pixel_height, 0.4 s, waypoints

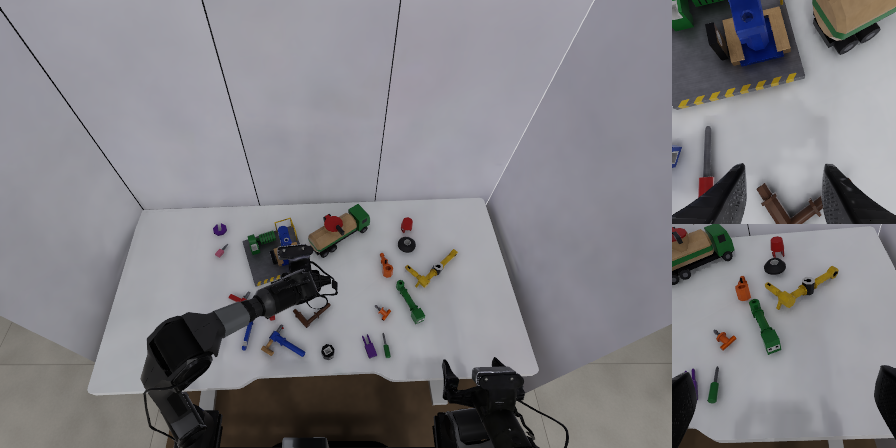R 276 824 199, -7 52 85, 100 5 5, 100. L -96 914 437, -9 88 47, 99 4 13, 42. Camera 1071, 0 83 56, 100 1 0

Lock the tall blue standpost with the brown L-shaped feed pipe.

R471366247 L304304094482454487501
